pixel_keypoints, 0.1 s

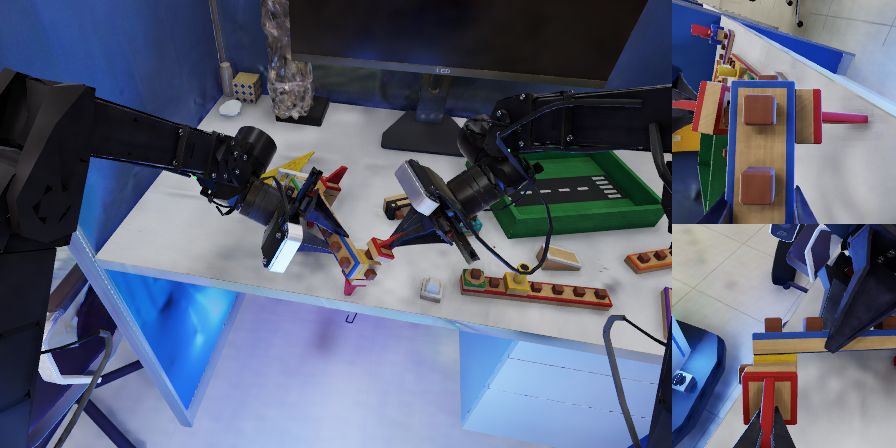R 84 23 588, -79 54 27, -31 -75 58, 5. L 1 24 626, 88 45 17, -47 74 47, 31. Camera 536, 3 -71 -71

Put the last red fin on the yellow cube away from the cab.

R627447500555526503549510496 L430470498499532489505518512
